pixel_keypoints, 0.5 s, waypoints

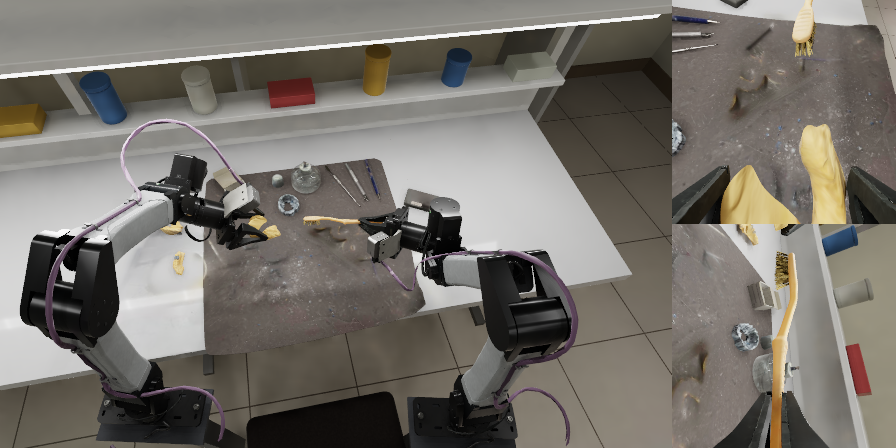R 65 -2 905, -88 -26 39, 1 -84 -55, 5. L -168 4 894, 80 21 56, 22 76 -61, 61. Camera 924, 2 -54 -84

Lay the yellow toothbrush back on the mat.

R572544492521544500522530516 L309529517366542547362521516
